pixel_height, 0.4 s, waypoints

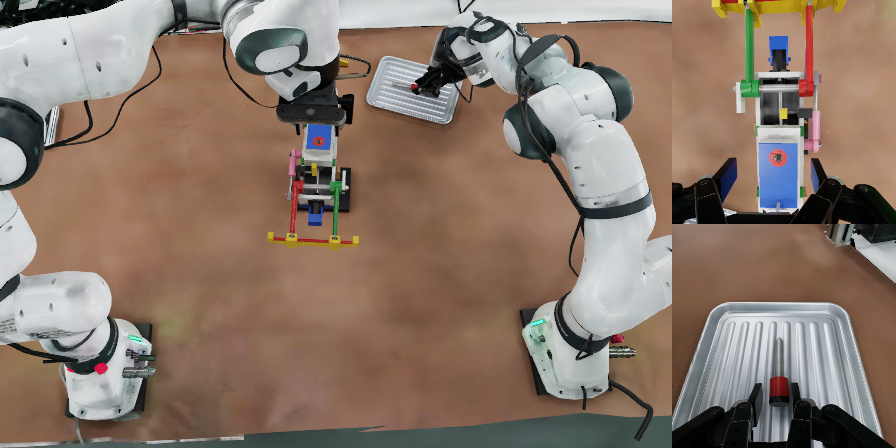R 248 1195 1019, -61 76 20, 30 -1 95, 33. L -35 874 628, 1 100 -4, -100 1 5, 75. Camera 1221, 0 90 43, 100 0 0

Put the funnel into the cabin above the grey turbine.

R418087023499501500501 L318131347500500500501
